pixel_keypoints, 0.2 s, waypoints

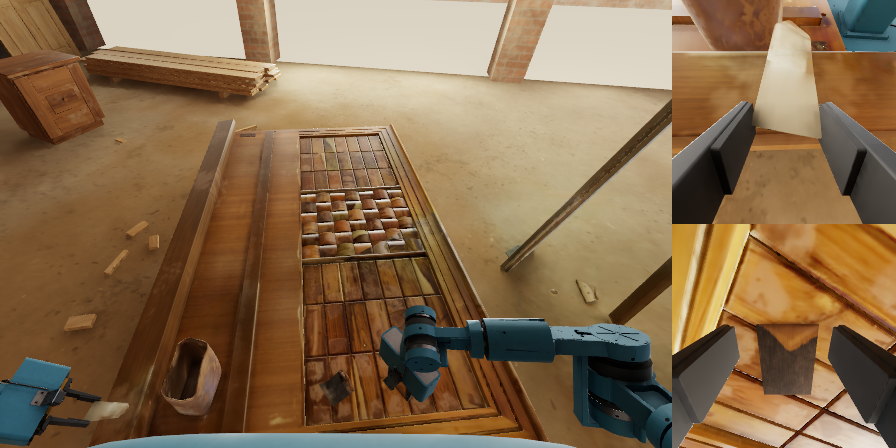R 162 398 797, 1 75 66, -57 -54 62, 58. L -544 410 701, 76 46 46, 5 66 -75, 41. Base. Camera 891, 1 -74 -68

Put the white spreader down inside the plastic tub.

R572706500575757504555721497 L203738513253790506269750500
